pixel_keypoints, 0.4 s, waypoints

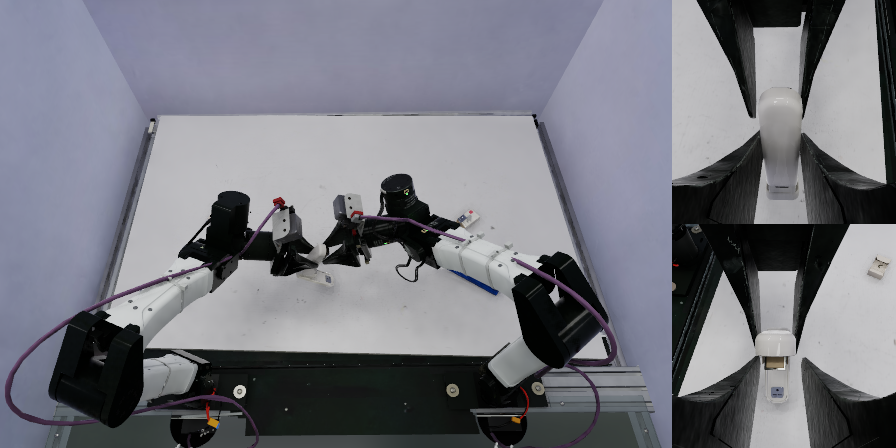R -18 57 878, -96 23 18, -10 -85 52, 35. L -47 68 884, 96 6 28, 10 85 -53, 28. Camera 951, -1 -51 -86

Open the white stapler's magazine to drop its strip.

R548522499493553506491530493 L419545500478556508477543492
